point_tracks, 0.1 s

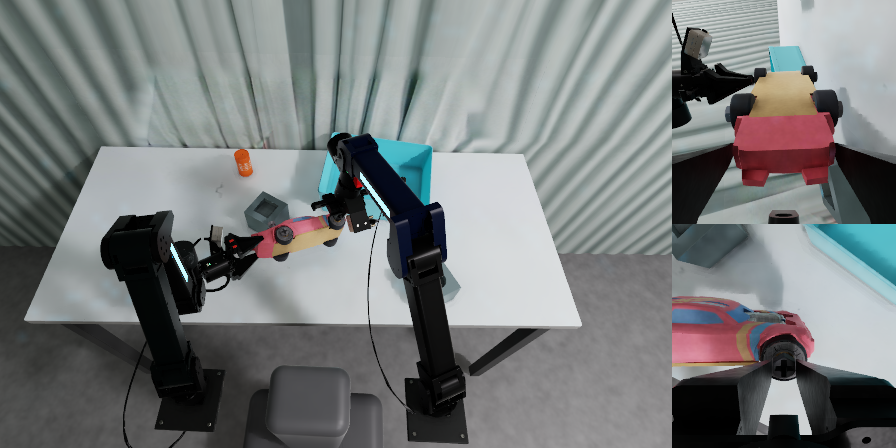R 7 -25 997, -19 52 83, 89 -26 37, 21. L -195 60 980, 81 -38 45, -23 49 84, 90. Camera 1003, 2 -54 -84
0: (348.8, 185.9, 0.897)
1: (331.4, 216.4, 0.989)
2: (345.6, 212.3, 1.004)
10: (212.3, 268.8, 0.927)
11: (256.5, 257.2, 1.027)
12: (259.5, 238.0, 0.934)

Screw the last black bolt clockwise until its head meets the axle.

0: (348.6, 185.0, 0.894)
1: (327.9, 216.7, 0.983)
2: (348.7, 210.7, 1.005)
10: (212.4, 268.9, 0.927)
11: (257.3, 254.5, 1.010)
12: (259.2, 241.9, 0.949)
